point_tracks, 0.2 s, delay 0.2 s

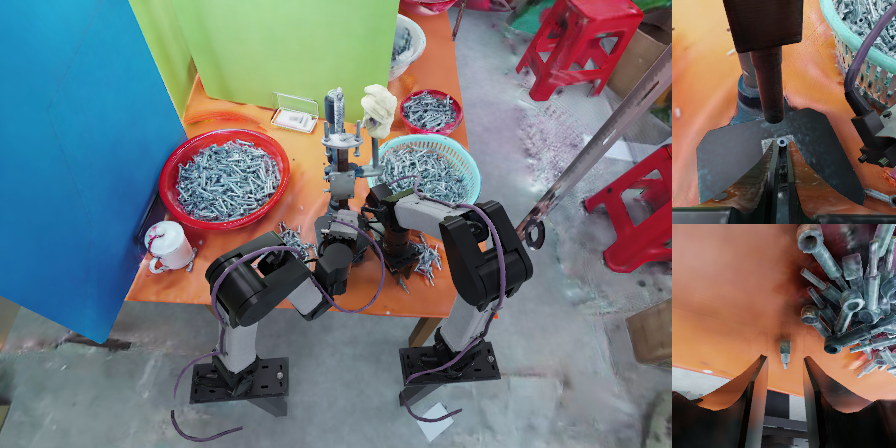R 159 130 935, 5 57 82, 87 -43 25, 24. L 19 4 938, 14 -79 59, 99 13 -6, 5. Camera 894, -1 -52 -85
0: (405.3, 251.9, 0.837)
1: (392.8, 280.7, 0.930)
2: (407.6, 272.4, 0.941)
10: (337.1, 267.4, 0.867)
11: (348.9, 226.3, 0.937)
12: (338.8, 224.9, 0.938)

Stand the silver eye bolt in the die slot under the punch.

0: (405.1, 253.9, 0.842)
1: (392.5, 282.2, 0.935)
2: (407.0, 274.0, 0.946)
10: (337.5, 268.4, 0.873)
11: (347.8, 226.3, 0.940)
12: (339.8, 225.3, 0.941)
